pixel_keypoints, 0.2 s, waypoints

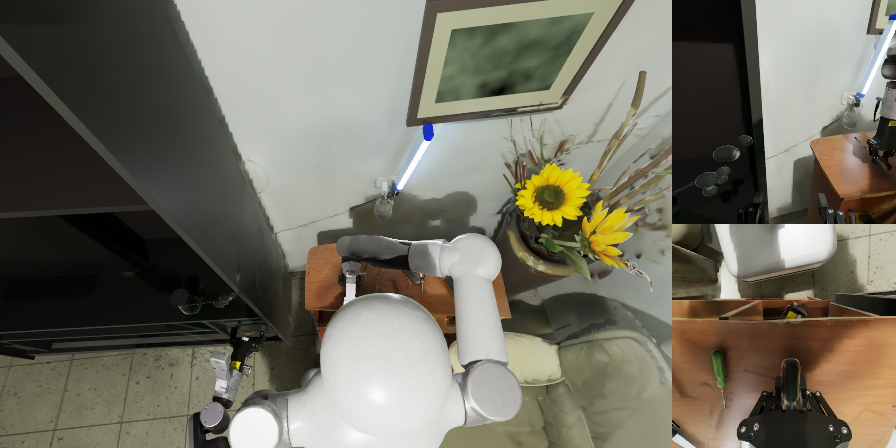R 53 221 1247, 2 53 85, -100 -4 5, 21. L -261 318 1073, 19 -72 66, 98 15 -12, 69. Camera 1234, -2 -47 -88

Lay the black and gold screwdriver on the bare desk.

R515573503518593503511593503
